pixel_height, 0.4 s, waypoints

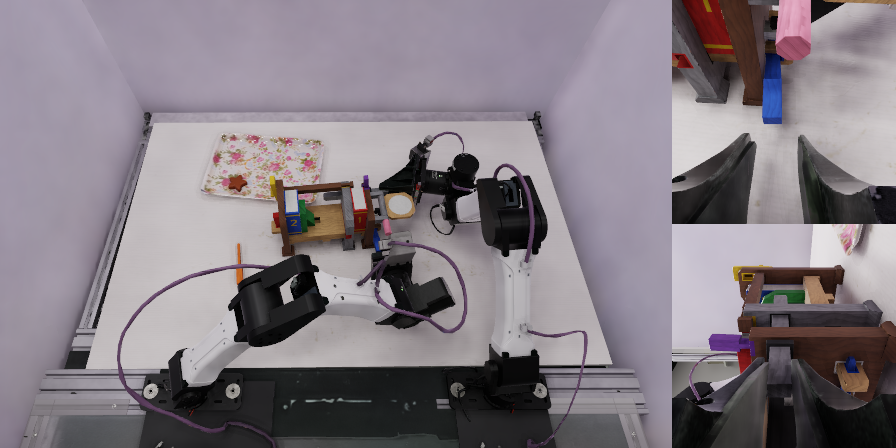R 118 852 631, -99 0 16, 0 100 -1, 16. L 111 899 469, -16 24 96, 98 -1 17, 33. Camera 952, 0 85 53, 100 0 0

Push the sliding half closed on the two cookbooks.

R384187099500500500484 L381251046498500501499
